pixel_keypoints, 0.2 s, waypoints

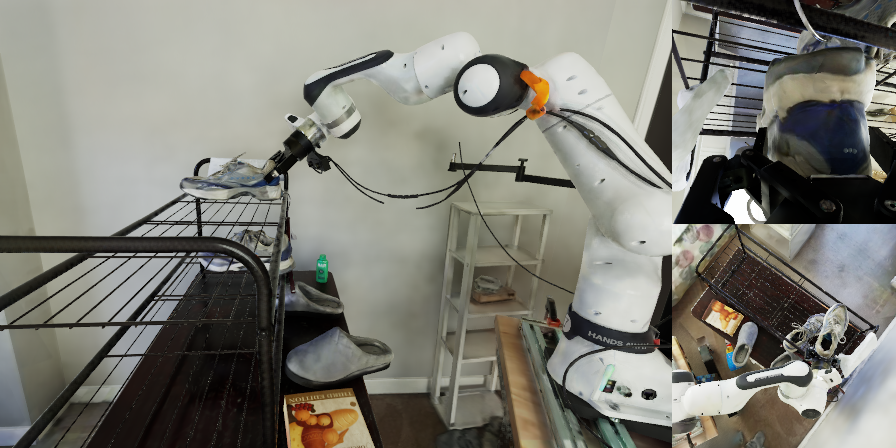R -213 -129 935, -71 69 -12, 40 26 -88, 88. Camera 510, 5 -96 -27

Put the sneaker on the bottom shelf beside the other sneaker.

R459390502425427503433435503
